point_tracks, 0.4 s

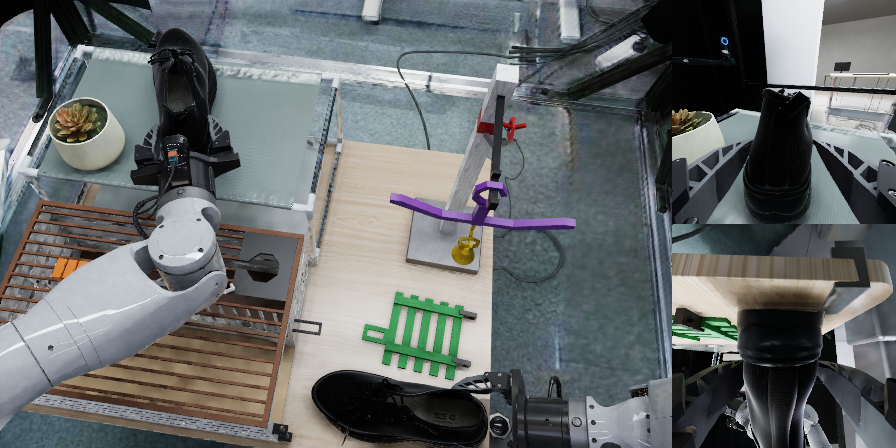R 180 290 828, -90 9 42, -13 88 -46, 79. L -228 -146 836, -19 -76 61, 98 -17 9, 72. Camera 928, 0 -46 -89
0: (541.7, 423.3, 0.777)
1: (457.5, 384.7, 0.850)
2: (455.4, 453.5, 0.805)
10: (186.9, 184.3, 0.762)
11: (215.2, 122.0, 0.840)
12: (153.7, 131.6, 0.831)

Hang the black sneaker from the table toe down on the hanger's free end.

0: (544.8, 426.9, 0.789)
1: (460.2, 397.6, 0.844)
2: (458.0, 438.4, 0.817)
10: (186.9, 184.4, 0.762)
11: (201.8, 124.2, 0.838)
12: (167.4, 129.6, 0.833)
